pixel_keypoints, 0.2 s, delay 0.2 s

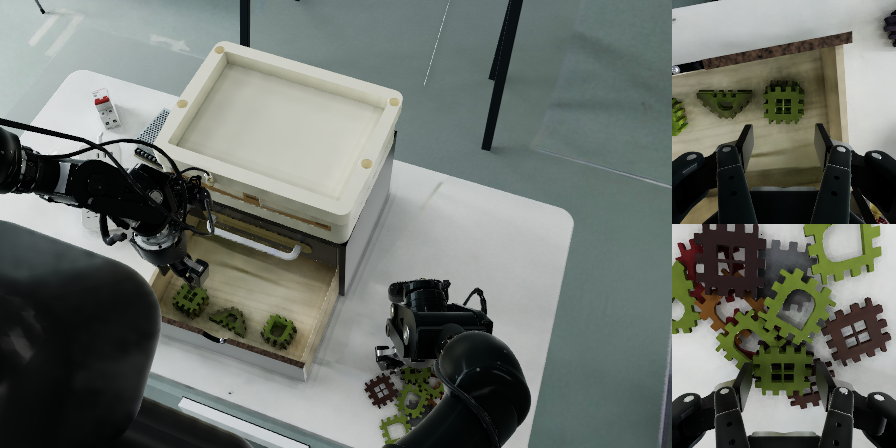R 142 257 1117, 6 50 87, -100 7 3, 61. L -271 91 1081, -1 51 86, -88 -41 24, 57. Camera 1115, 0 -50 -86

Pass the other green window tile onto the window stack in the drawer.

R582681500600711500558715500 L329529499326563500364594499
